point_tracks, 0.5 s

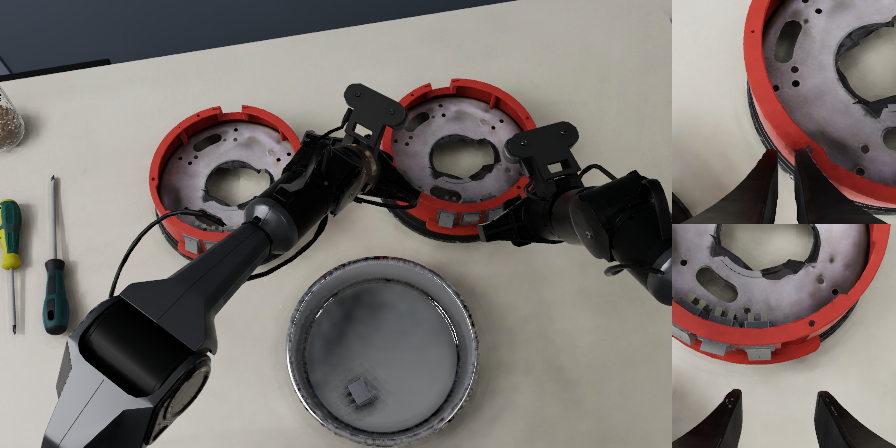R 233 -12 811, -10 0 99, 96 -26 10, 39. L 56 -83 884, 34 -17 92, 85 48 -23, 10. Camera 852, -4 -43 -90
0: (570.4, 212.4, 0.692)
1: (503.5, 220.6, 0.808)
2: (548.6, 208.1, 0.814)
10: (348.4, 170.1, 0.773)
11: (387.5, 166.7, 0.880)
12: (368.3, 156.4, 0.887)

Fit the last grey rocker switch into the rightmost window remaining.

0: (583.9, 213.0, 0.680)
1: (512.3, 216.0, 0.797)
2: (560.3, 204.1, 0.803)
10: (342.4, 247.2, 0.694)
11: (383.8, 266.1, 0.801)
12: (356.2, 240.7, 0.814)
